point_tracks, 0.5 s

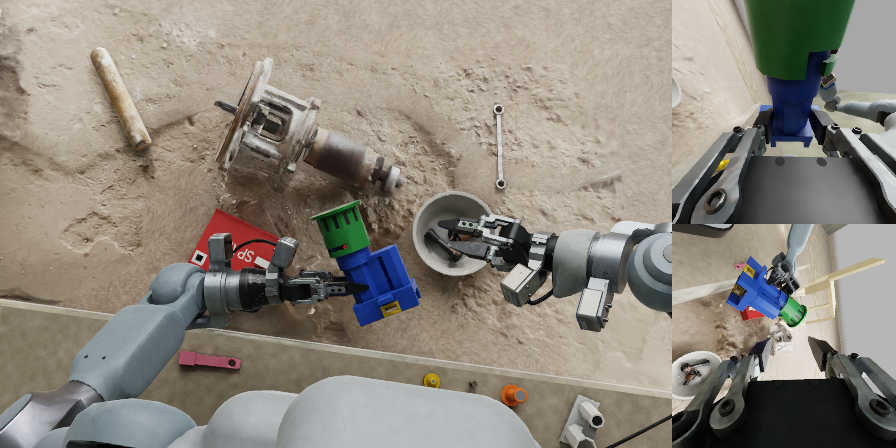R 164 16 1108, -84 -16 52, -37 -54 -76, 55. L 42 93 1188, 98 -5 -17, -16 12 -98, 44. Camera 1551, 0 -21 -98
0: (531.2, 249.9, 1.045)
1: (456.5, 248.5, 1.136)
2: (443.2, 221.1, 1.079)
10: (287.3, 287.5, 1.208)
11: (360.6, 288.9, 1.157)
12: (365.8, 280.7, 1.219)

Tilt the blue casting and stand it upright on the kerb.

0: (485.7, 266.4, 1.008)
1: (407.0, 261.6, 1.090)
2: (389.4, 259.7, 1.021)
10: (256.7, 296.3, 1.138)
11: (327.6, 283.2, 1.084)
12: (333.2, 283.2, 1.103)
